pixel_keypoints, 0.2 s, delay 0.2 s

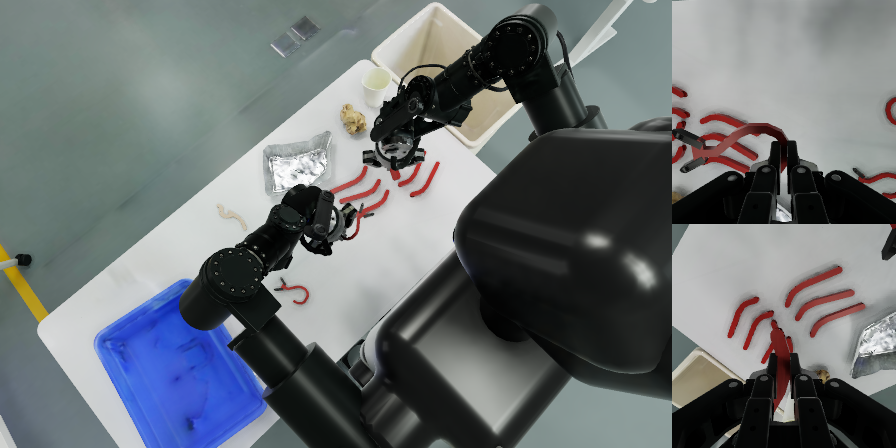R 128 -134 956, 10 11 99, -99 2 10, 13. L 10 24 940, 24 20 95, -70 71 2, 8. Camera 1121, 0 -26 -96

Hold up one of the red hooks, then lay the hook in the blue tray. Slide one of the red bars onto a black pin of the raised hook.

R556379478559405481550402480 L502484484512505486517494487
